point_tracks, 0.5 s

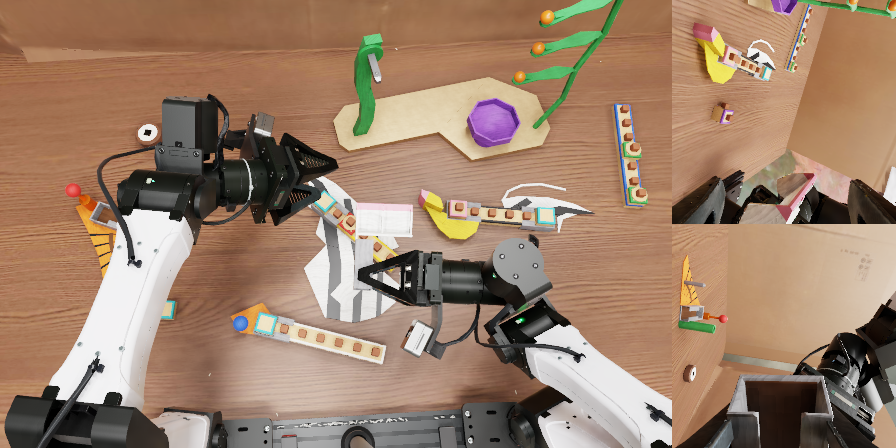R 41 69 661, -100 -6 4, -3 -18 -98, 38. L -21 -60 675, 87 -7 49, 37 -57 -74, 61. Camera 888, 0 -34 -94
0: (458.3, 282.6, 0.657)
1: (366.3, 278.0, 0.690)
2: (367.8, 274.9, 0.633)
10: (234.6, 182.0, 0.616)
11: (331.5, 159.9, 0.645)
12: (310.5, 197.8, 0.704)

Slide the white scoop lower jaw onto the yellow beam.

0: (458.3, 282.6, 0.657)
1: (366.8, 277.0, 0.671)
2: (367.3, 275.9, 0.651)
10: (254.6, 132.5, 0.658)
11: (332.8, 130.7, 0.730)
12: (301.7, 171.2, 0.765)
